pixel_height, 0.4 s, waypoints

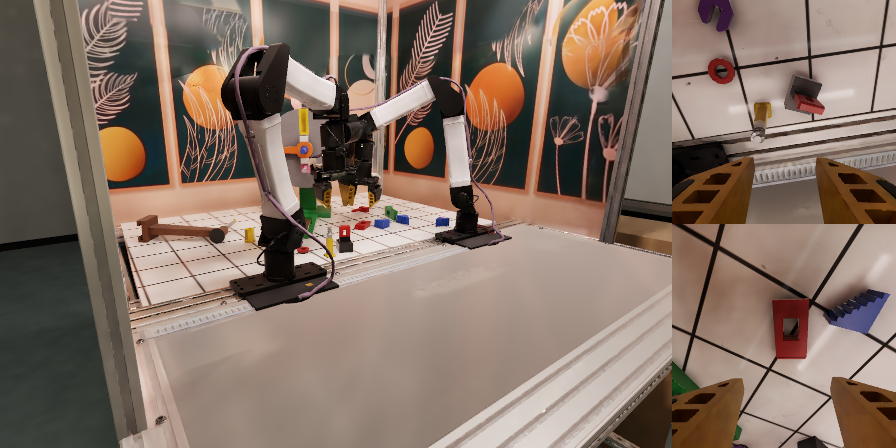R 81 247 1154, -2 100 1, 90 2 -44, 59. L 1 193 907, 5 100 7, 89 -8 45, 40. Camera 328, 0 26 96, 100 0 0

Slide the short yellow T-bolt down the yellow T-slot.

R362205079498500498501 L331206133491498506499
